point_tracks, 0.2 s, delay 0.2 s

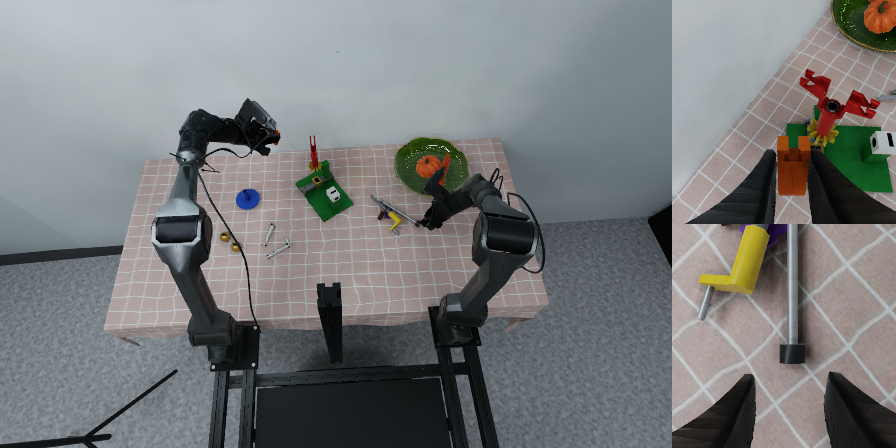R 274 -18 1069, -32 30 90, 59 -67 44, 37. L -170 -235 963, 62 -11 78, 59 71 -38, 16. Camera 1011, -2 -46 -89
0: (452.7, 203.6, 0.961)
1: (423.3, 224.3, 1.056)
2: (432.5, 211.5, 1.081)
10: (235.5, 132.5, 0.870)
11: (276.5, 140.8, 0.957)
12: (269.5, 132.6, 0.970)

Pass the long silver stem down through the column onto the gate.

0: (451.3, 206.1, 0.972)
1: (422.6, 226.4, 1.067)
2: (431.6, 213.9, 1.092)
10: (233.8, 131.9, 0.872)
11: (273.1, 137.5, 0.962)
12: (269.1, 133.1, 0.969)
